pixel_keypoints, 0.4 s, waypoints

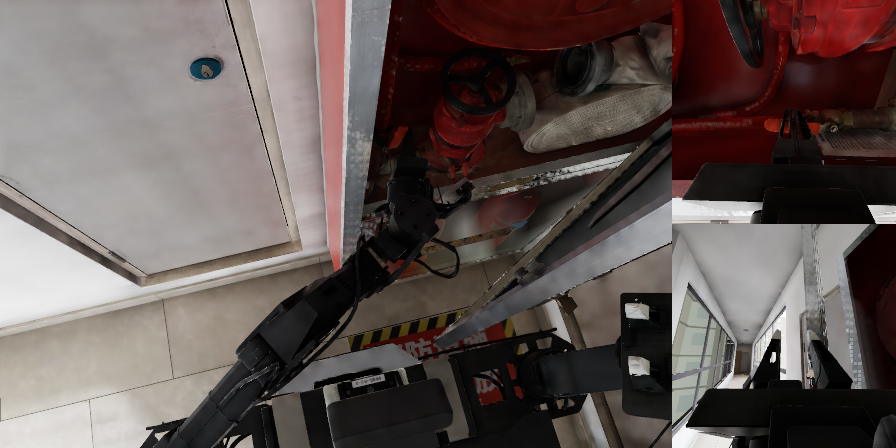R 238 90 408, -60 -34 -72, 16 -94 31, 31. L 116 -138 832, 8 -94 33, -2 33 94, 0. Camera 862, 0 -32 -95

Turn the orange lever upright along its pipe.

R821703500799722498798617502 L564470491565369489566360489
